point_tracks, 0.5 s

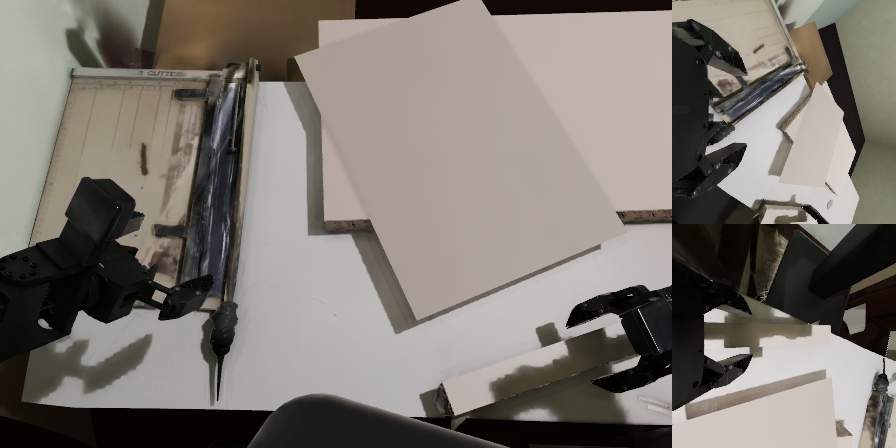R 342 177 779, -40 45 80, -31 -89 35, 45. L -188 28 714, 42 -20 89, 77 60 -23, 82. Camera 838, 0 -35 -94
0: (658.9, 326.2, 0.684)
1: (595.2, 376.0, 0.768)
2: (573.5, 330.3, 0.791)
10: (113.7, 272.5, 0.607)
11: (215.7, 271.7, 0.702)
12: (158.4, 222.1, 0.725)

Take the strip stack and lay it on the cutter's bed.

0: (643.0, 300.7, 0.639)
1: (574.5, 350.6, 0.726)
2: (557.1, 313.6, 0.743)
10: (144.7, 273.5, 0.600)
11: (245.4, 283.7, 0.690)
12: (195.7, 224.5, 0.717)
